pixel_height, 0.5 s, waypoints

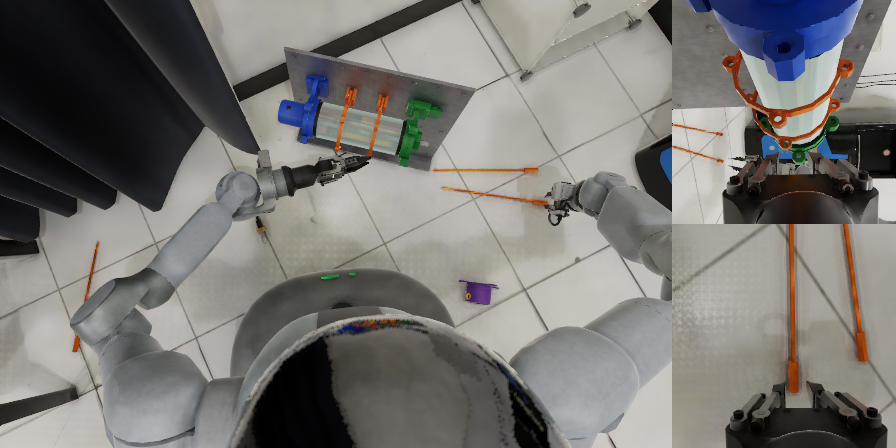R 604 1221 294, 4 98 19, 15 -19 97, 23. L 66 954 324, 96 8 28, 8 -100 2, 31. Camera 1268, 0 98 18, 100 0 0

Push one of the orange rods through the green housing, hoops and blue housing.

R541202018500500500501 L365162314500500500499
